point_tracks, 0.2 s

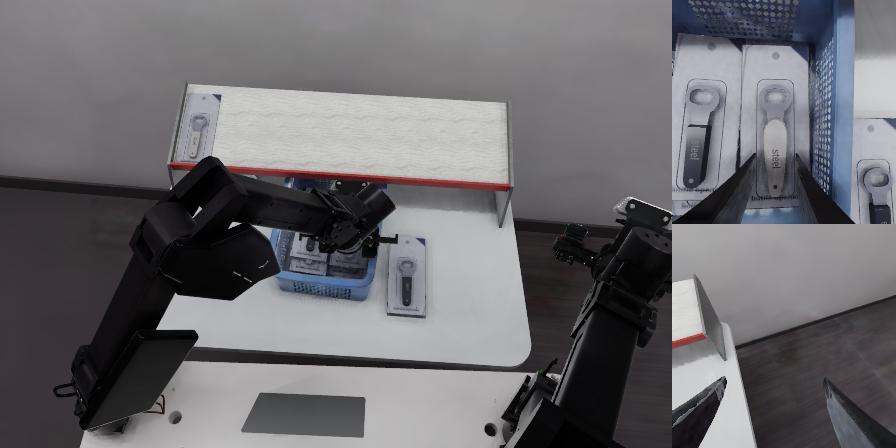R 426 35 867, 38 -34 86, 89 39 -24, 88. L 27 34 1060, 9 11 99, 99 7 -9, 35. Camera 943, 1 -55 -83
0: (616.1, 279.9, 0.764)
1: (577.8, 233.1, 0.880)
2: (648.5, 261.1, 0.854)
10: (345.9, 236.8, 0.941)
11: (364.8, 243.3, 1.057)
12: (335.9, 241.0, 1.062)

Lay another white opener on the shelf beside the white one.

0: (615.9, 279.7, 0.764)
1: (577.7, 233.0, 0.880)
2: (648.3, 261.1, 0.854)
10: (345.9, 236.8, 0.941)
11: (363.8, 243.1, 1.057)
12: (336.7, 241.0, 1.062)
